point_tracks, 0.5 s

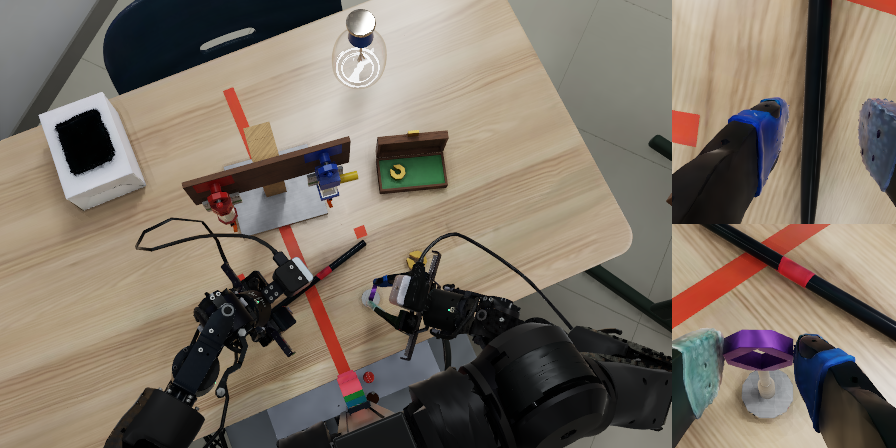R 58 107 1032, -82 -15 55, 31 -93 21, 26. L -92 124 1049, 26 1 96, 61 77 -18, 29. Camera 1105, 0 -23 -97
0: (444.3, 310.6, 0.966)
1: (369.0, 307.6, 1.027)
2: (377.8, 279.5, 1.037)
10: (247.7, 311.8, 0.934)
11: (286.9, 315.4, 1.045)
12: (268.3, 291.0, 1.054)

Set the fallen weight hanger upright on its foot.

0: (444.7, 311.4, 0.972)
1: (371.3, 303.8, 1.034)
2: (377.1, 285.0, 1.041)
10: (247.7, 311.8, 0.934)
11: (287.1, 315.8, 1.045)
12: (268.1, 290.6, 1.054)
